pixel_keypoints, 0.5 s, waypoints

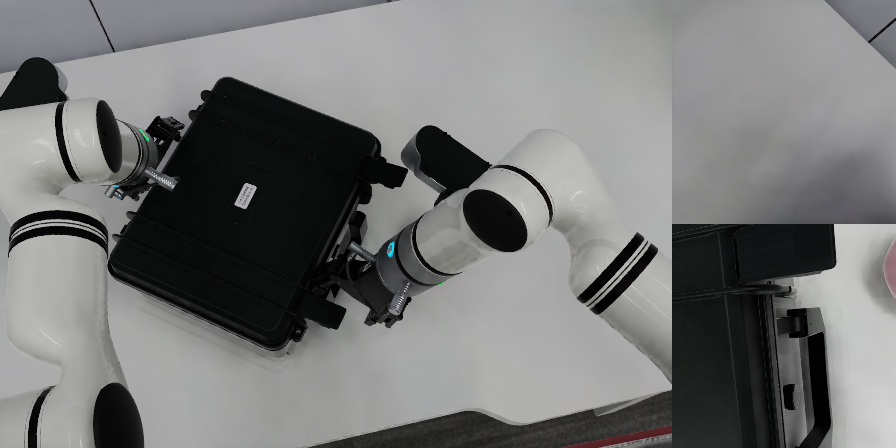R 16 83 784, -35 32 88, 83 54 13, 61. L -206 -74 819, -6 -6 100, 54 -84 -2, 61. Camera 842, 0 -39 -92

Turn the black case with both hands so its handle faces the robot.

R519677467441649469485750459 L342392507394364504336420507
